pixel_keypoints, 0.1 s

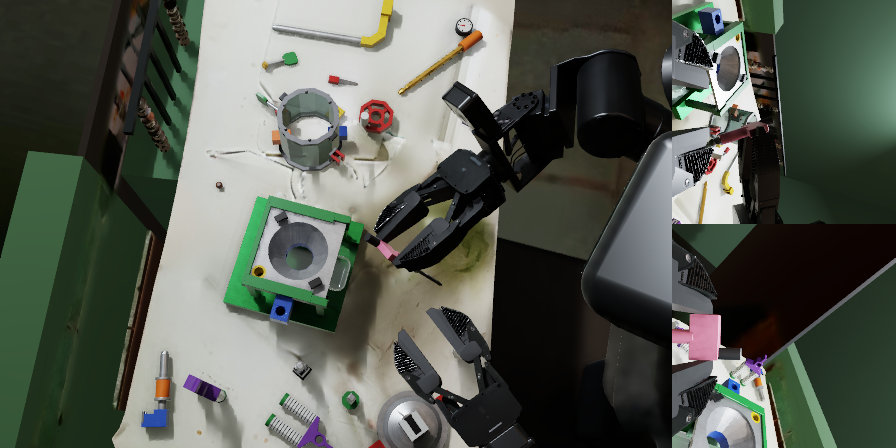R 72 34 926, -77 64 1, -40 -49 78, 42. L 108 133 915, -56 -74 38, 79 -61 -3, 36. Camera 1105, 0 -30 -96

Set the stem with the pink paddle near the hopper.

R632481503564572503550545494 L642770500599636501567672500
